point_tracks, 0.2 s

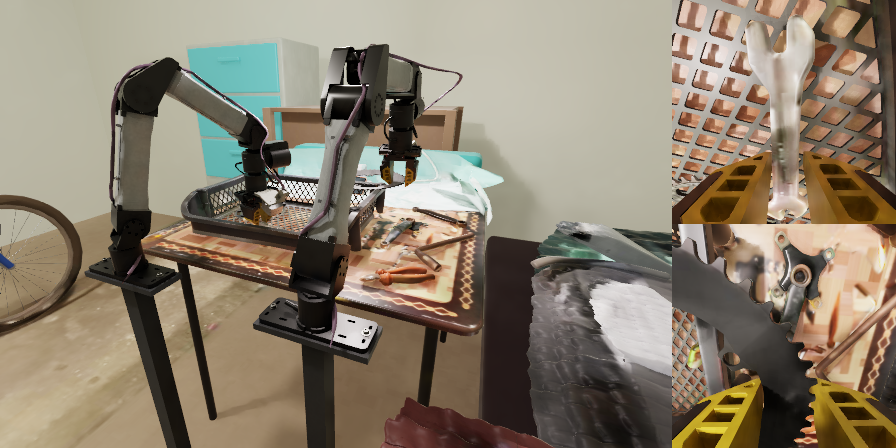R 161 -109 851, 6 88 48, 94 11 -31, 32. L -211 -10 926, 2 92 38, -67 29 -68, 23. Camera 373, -1 -93 -37
0: (400.7, 134.3, 0.793)
1: (388.8, 180.8, 0.859)
2: (409.4, 182.2, 0.843)
10: (255.4, 178.4, 0.880)
11: (253.7, 222.7, 0.911)
12: (266.5, 218.3, 0.941)

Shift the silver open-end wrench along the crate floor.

0: (400.6, 134.3, 0.793)
1: (395.1, 181.2, 0.854)
2: (402.9, 181.7, 0.847)
10: (257.0, 183.7, 0.887)
11: (258.1, 226.5, 0.924)
12: (264.0, 224.4, 0.938)
